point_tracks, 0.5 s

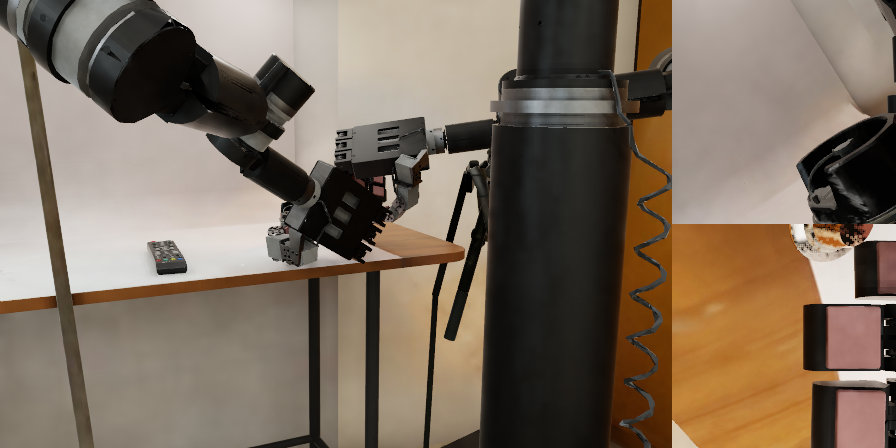R 62 -18 1269, -50 84 -20, -57 -14 81, 12, tips -21 93 160, -27 125 153, -40 120 108, -37 140 84. L -64 4 1138, -33 74 59, -51 38 -77, 58, tips -25 -97 159, -21 -161 173, -31 -178 145, -29 -195 116. Camera 267, 0 -98 -17
0: (400.7, 160.7, 1.294)
1: (374.7, 215.2, 1.256)
2: (364.1, 212.9, 1.282)
3: (-0.021, 0.093, 0.160)
4: (-0.027, 0.125, 0.153)
5: (-0.040, 0.120, 0.108)
6: (-0.037, 0.140, 0.084)
10: (320.5, 169.8, 1.068)
11: (284.0, 235.7, 1.108)
12: (309.9, 217.6, 1.168)
13: (-0.025, -0.097, 0.159)
14: (-0.021, -0.161, 0.173)
15: (-0.031, -0.178, 0.145)
16: (-0.029, -0.195, 0.116)

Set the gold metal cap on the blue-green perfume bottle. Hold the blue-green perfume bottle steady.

0: (356.9, 110.3, 1.252)
1: (331.8, 162.0, 1.199)
2: (318.4, 159.7, 1.218)
3: (-0.022, 0.093, 0.160)
4: (-0.027, 0.124, 0.153)
10: (320.4, 169.8, 1.068)
11: (284.1, 235.6, 1.109)
12: (309.8, 217.7, 1.168)
13: (-0.026, -0.096, 0.160)
15: (-0.030, -0.179, 0.146)
